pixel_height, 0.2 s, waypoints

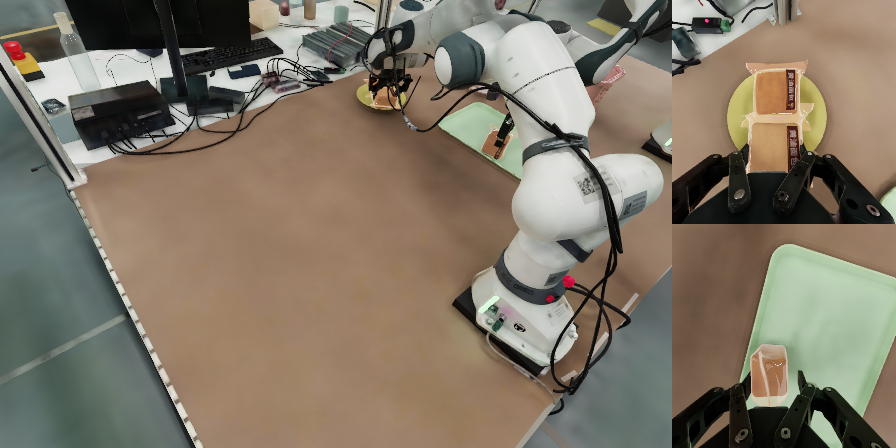R 595 711 1011, 2 100 1, 56 -2 83, 70. L 231 722 1233, -1 96 27, 100 -1 8, 71. Camera 766, 6 76 65, 100 -8 0

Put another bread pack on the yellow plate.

R497143042498500502499 L384097039501500500517
